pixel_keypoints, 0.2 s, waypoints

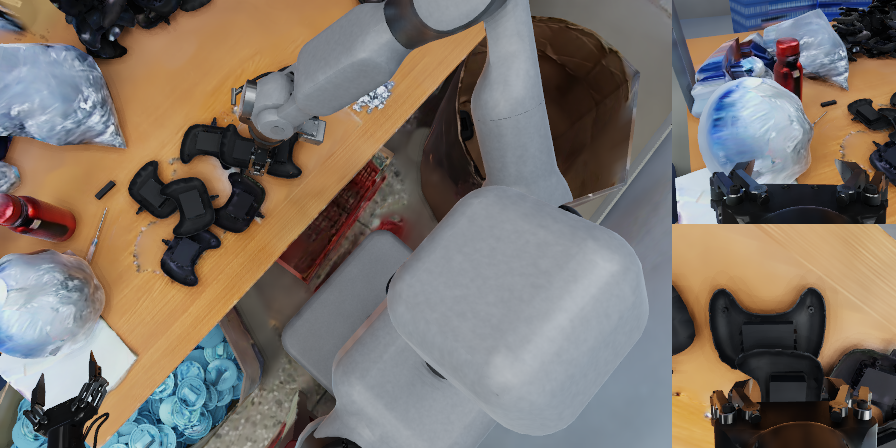R -167 -149 1118, -27 13 95, -14 98 -17, 78. L -460 242 906, -33 -64 70, 91 -42 5, 88. Camera 1108, 0 -17 -99

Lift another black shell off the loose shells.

R430371500424375497419413503
